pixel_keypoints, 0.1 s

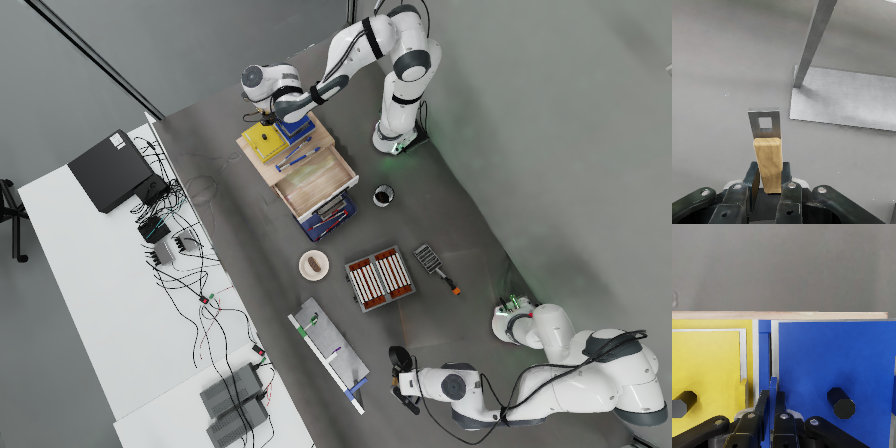R -237 -426 1280, 6 4 100, 78 -63 -2, 7. L 237 587 1191, -29 36 89, -72 -69 4, 18. Camera 1479, 0 -17 -99

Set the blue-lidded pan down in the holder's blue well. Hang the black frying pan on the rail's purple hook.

R435329500442349500445345500 L572719496552718490556723490
